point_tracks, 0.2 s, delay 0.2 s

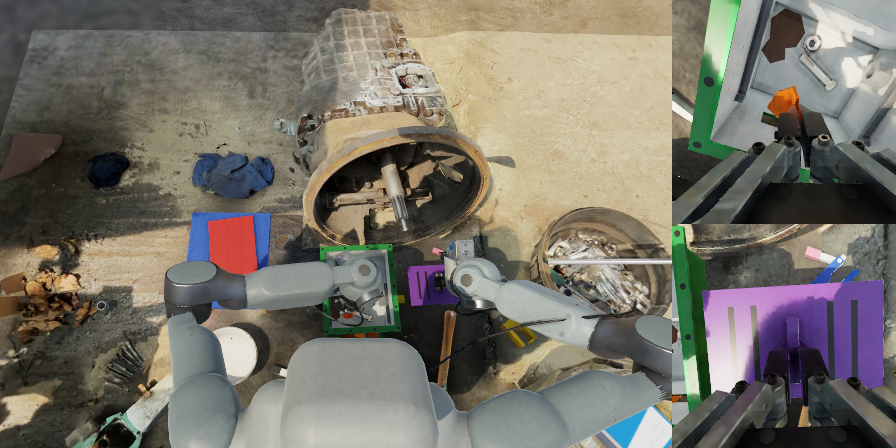R 282 153 1406, -4 13 99, 100 -4 5, 8. L 39 232 1430, -4 38 92, 91 -38 20, 3. Camera 1583, -1 -38 -93
0: (454.4, 281.0, 1.287)
1: (437.3, 282.1, 1.406)
2: (447.8, 281.6, 1.407)
10: (353.8, 299.0, 1.320)
11: (354.3, 308.6, 1.432)
12: (346.8, 312.0, 1.428)

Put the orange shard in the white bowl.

0: (454.5, 280.9, 1.287)
1: (438.8, 282.0, 1.406)
2: (446.3, 281.6, 1.407)
10: (342.3, 300.1, 1.274)
11: (341.1, 309.8, 1.387)
12: (334.1, 312.8, 1.383)
